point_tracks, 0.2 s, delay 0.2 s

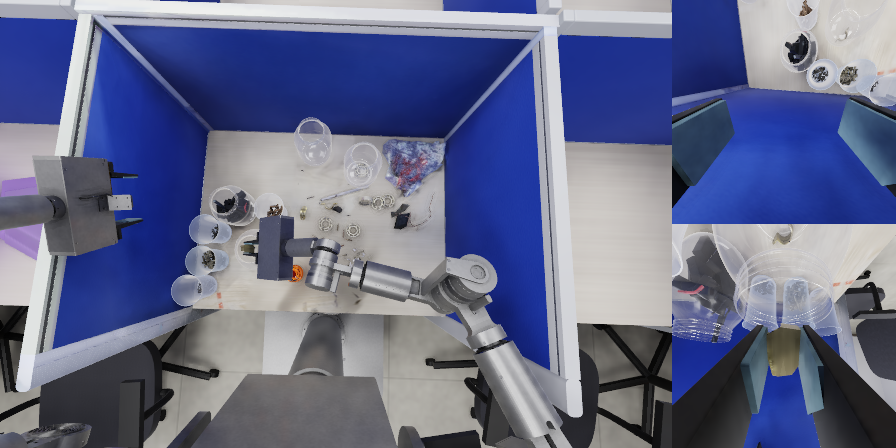R -231 66 763, -76 7 64, -1 99 -12, 21. L -420 -52 572, 4 -18 98, -1 98 18, 82. Camera 982, 0 -12 -99
0: (278.8, 248.0, 0.686)
1: (251.1, 240.9, 0.765)
2: (250.4, 256.2, 0.760)
10: (72.7, 205.2, 0.454)
11: (132.1, 223.3, 0.581)
12: (126.1, 173.1, 0.563)

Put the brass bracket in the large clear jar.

0: (278.8, 248.0, 0.686)
1: (251.3, 238.0, 0.766)
2: (250.3, 259.1, 0.759)
10: (72.6, 205.1, 0.454)
11: (132.0, 223.3, 0.581)
12: (126.0, 173.0, 0.563)
